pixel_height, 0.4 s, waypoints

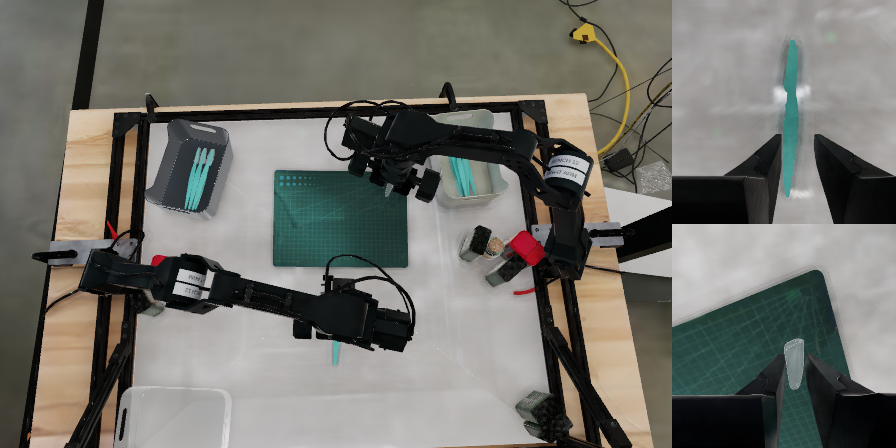R 121 969 344, 0 100 -1, 93 -1 -37, 12. L 15 978 52, -3 100 0, 100 3 -4, 21. Camera 1017, 1 97 26, 100 -1 0

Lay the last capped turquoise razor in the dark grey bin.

R390186048500500500488 L338327010500500499499
